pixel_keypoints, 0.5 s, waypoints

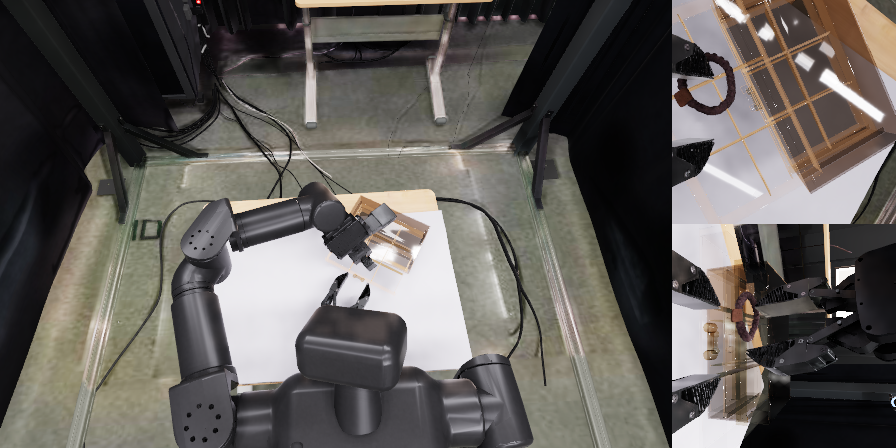R 60 161 1155, 48 -71 52, 88 43 -22, 32. L 80 95 1155, 25 29 92, 58 72 -38, 22. Camera 1206, 0 -46 -89

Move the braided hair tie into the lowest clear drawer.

R501636500518582497524586503 L520538515534562512523543515
